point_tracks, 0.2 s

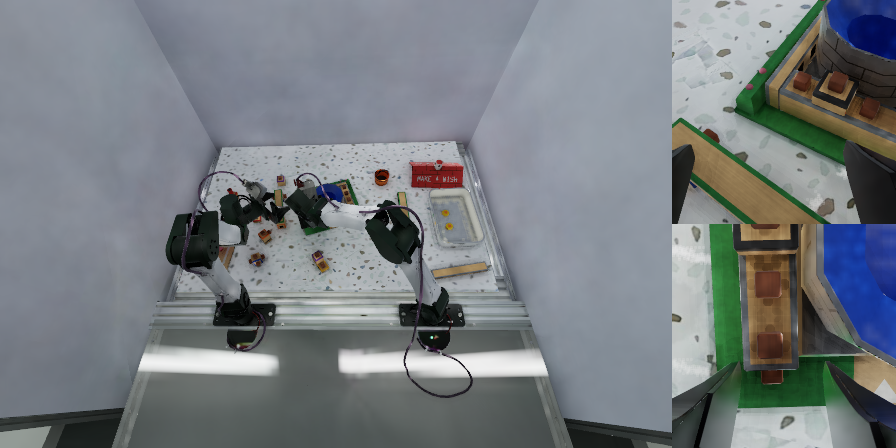R -84 -22 1043, -11 -20 97, 96 -27 5, 47. L -213 -85 1038, 69 -57 45, 72 57 -39, 86. Camera 932, -5 -51 -86
0: (314.7, 224.6, 0.926)
1: (305.0, 220.7, 1.041)
2: (322.2, 215.8, 1.045)
10: (252.4, 219.1, 0.984)
11: (288.2, 209.0, 1.018)
12: (270.0, 193.7, 1.058)

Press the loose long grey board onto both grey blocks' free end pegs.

0: (328.2, 226.7, 0.845)
1: (315.2, 224.6, 0.961)
2: (336.3, 217.2, 0.964)
